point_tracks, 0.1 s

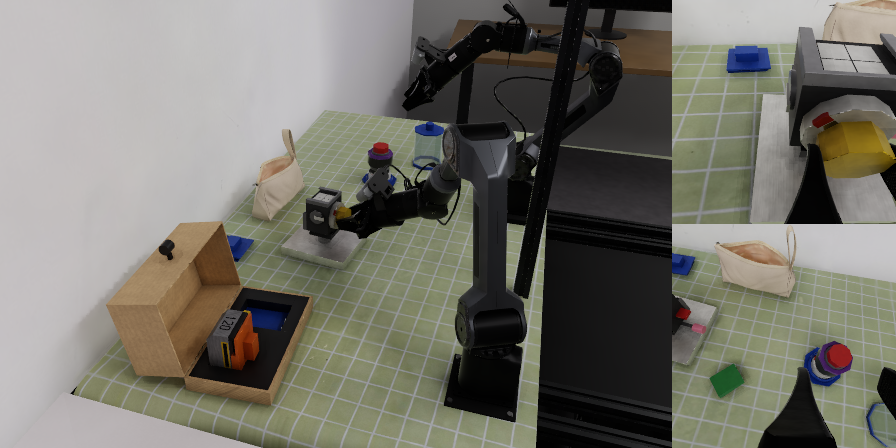R 175 -297 1426, -67 51 53, 18 -58 79, 53. L 24 -13 1288, -81 10 58, 43 -55 71, 40. Camera 745, 0 -86 -52
0: (448.5, 65.9, 1.362)
1: (408.2, 105.5, 1.397)
2: (410.8, 92.7, 1.455)
10: (395.6, 211.7, 1.219)
11: (352.8, 210.6, 1.309)
12: (341.1, 225.9, 1.267)

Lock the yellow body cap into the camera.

0: (448.5, 65.9, 1.362)
1: (408.2, 105.6, 1.396)
2: (410.8, 92.7, 1.455)
10: (396.8, 210.4, 1.223)
11: (349.2, 215.5, 1.296)
12: (345.2, 219.8, 1.281)
